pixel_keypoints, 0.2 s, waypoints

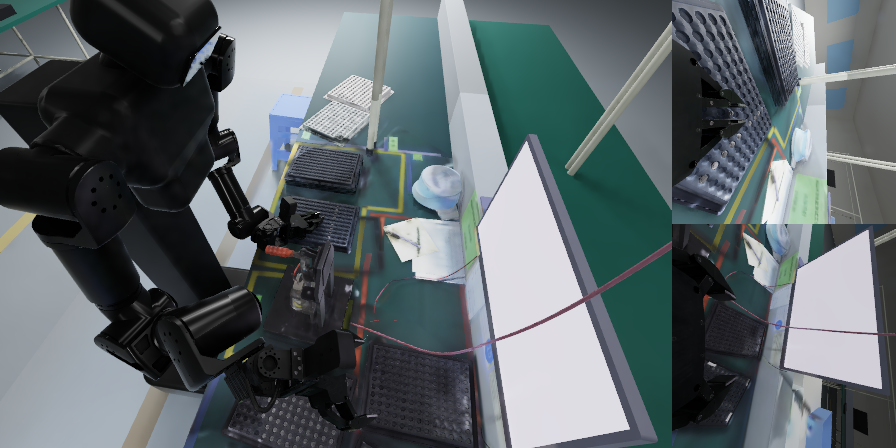R 62 267 555, 81 28 51, 11 79 -61, 107. L -63 -21 1147, 73 -29 61, 64 60 -48, 18. Camera 913, 1 -63 -78

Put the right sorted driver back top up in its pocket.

L455507503487498501478485505
